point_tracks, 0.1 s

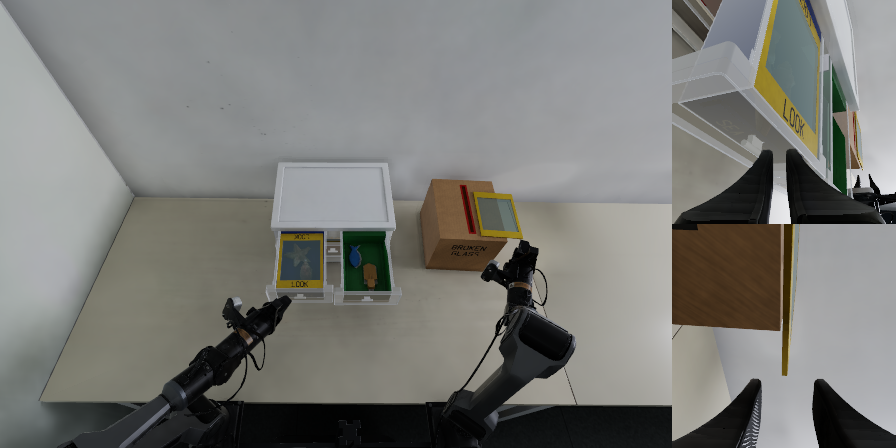R 523 68 1006, 34 -72 60, 2 -63 -78, 28. L -127 192 875, 53 -42 74, 42 -63 -65, 7. Camera 1055, 2 -57 -82
0: (519.8, 283.1, 0.934)
1: (517.7, 252.9, 1.024)
2: (525.0, 243.2, 0.987)
10: (249.6, 333.8, 0.786)
11: (286.0, 299.7, 0.867)
12: (282.4, 304.9, 0.884)

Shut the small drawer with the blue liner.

0: (519.8, 283.2, 0.934)
1: (517.7, 252.9, 1.024)
2: (524.9, 243.3, 0.988)
10: (254.0, 327.9, 0.782)
11: (288.9, 302.5, 0.878)
12: (281.7, 306.0, 0.892)
